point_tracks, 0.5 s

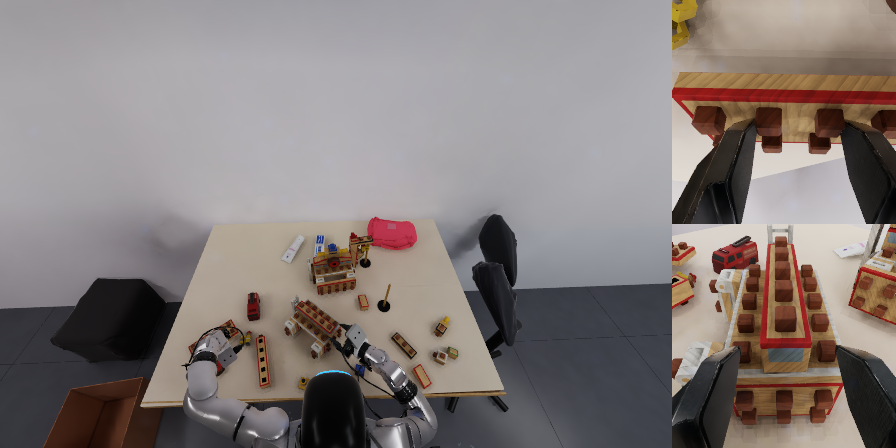R 4 365 884, -76 -26 59, 62 -56 55, 52. L -414 405 931, -32 33 89, -77 46 -44, 45. Camera 1004, 1 -70 -72
0: (366.9, 352.2, 0.813)
1: (330.4, 341.4, 0.864)
2: (343.7, 324.4, 0.904)
10: (215.9, 340.9, 0.824)
11: (209.8, 344.7, 0.917)
12: (227.6, 332.6, 0.946)

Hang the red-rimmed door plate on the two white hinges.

0: (366.9, 352.2, 0.813)
1: (330.2, 341.6, 0.863)
2: (343.7, 324.3, 0.904)
10: (215.2, 339.9, 0.820)
11: (215.3, 339.4, 0.922)
12: (220.8, 335.7, 0.931)
